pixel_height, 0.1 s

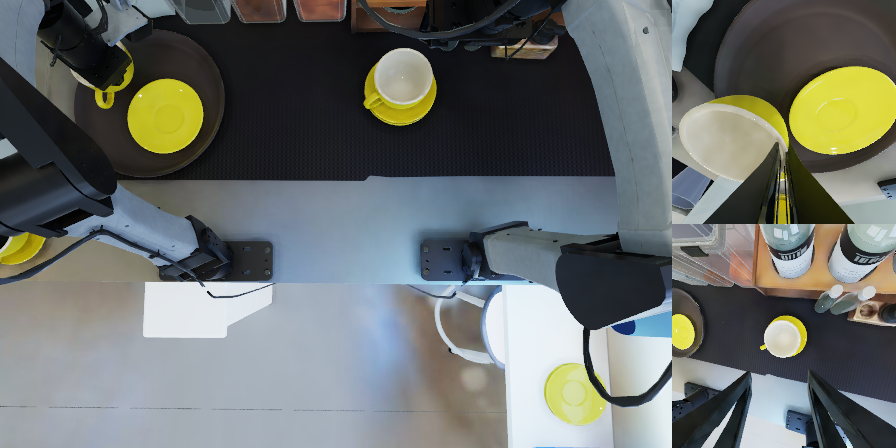R 123 472 288, -25 93 27, 97 22 13, 58. L -387 619 307, -12 99 3, 78 11 -62, 8. Camera 997, -3 99 10, 100 3 0

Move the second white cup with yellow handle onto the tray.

R409035510494499510491 L122080356502505497492
